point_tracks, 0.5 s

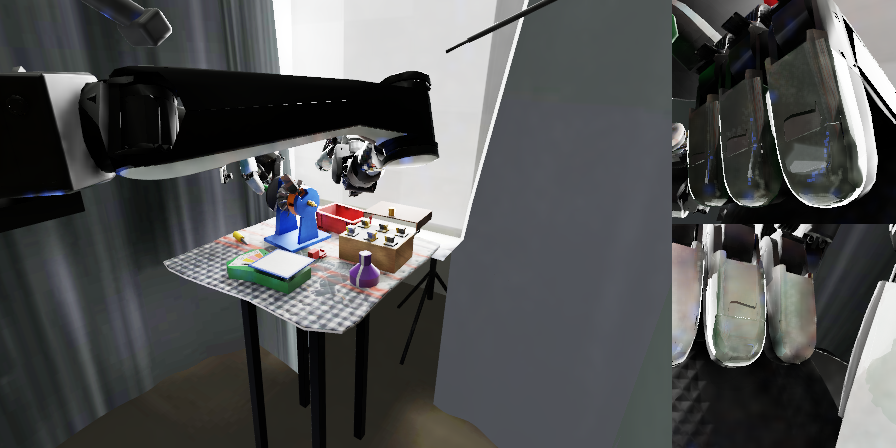R -32 -160 942, -89 -7 45, -31 82 -48, 25, tips 52 98 65, 58 51 72, 21 78 1, 33 77 -15, 45 76 -30. L -181 -89 1009, 49 76 -43, 71 -5 71, 15, tips 30 -100 66, 31 -62 74, 12 -85 1, 27 -83 -11, 43 -81 -24. Camera 416, 0 -93 -37
0: (368.4, 158.1, 0.888)
1: (325.7, 151.6, 0.953)
2: (319.7, 165.2, 0.931)
3: (0.052, 0.098, 0.065)
4: (0.058, 0.051, 0.072)
5: (0.021, 0.078, 0.001)
6: (0.033, 0.077, -0.015)
7: (0.045, 0.076, -0.030)
10: (248.7, 158.4, 1.061)
11: (272.1, 190.1, 1.021)
12: (260.9, 189.9, 0.996)
13: (0.030, -0.100, 0.066)
14: (0.031, -0.062, 0.074)
15: (0.012, -0.085, 0.001)
16: (0.027, -0.083, -0.011)
17: (0.043, -0.081, -0.024)

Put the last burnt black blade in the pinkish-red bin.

0: (333.5, 201.8, 0.865)
1: (302.0, 177.9, 0.938)
2: (288.4, 191.6, 0.918)
4: (0.058, 0.052, 0.072)
10: (248.7, 158.4, 1.061)
11: (269.7, 190.1, 1.016)
12: (263.3, 190.0, 1.002)
